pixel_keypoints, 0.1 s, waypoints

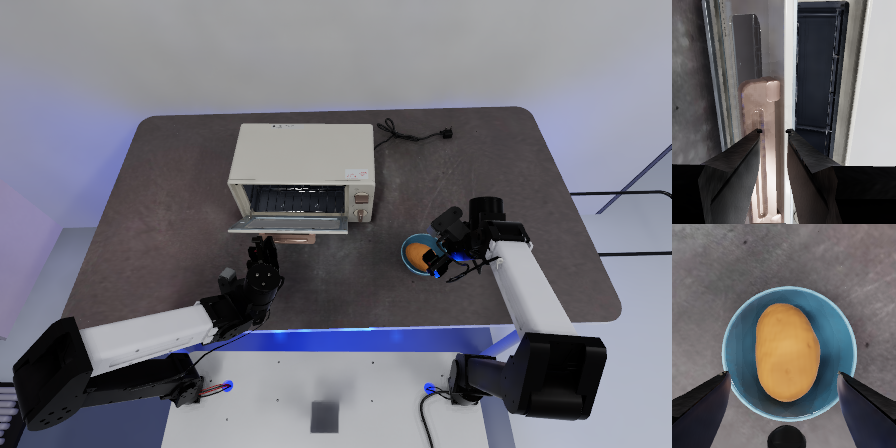R 240 67 842, -30 16 94, 77 -54 34, 69. L -153 45 820, 4 -65 76, 2 -76 -65, 17. Camera 865, -2 -54 -84

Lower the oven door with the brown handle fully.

R632534499586559498612525501 L421554455433500481434511465
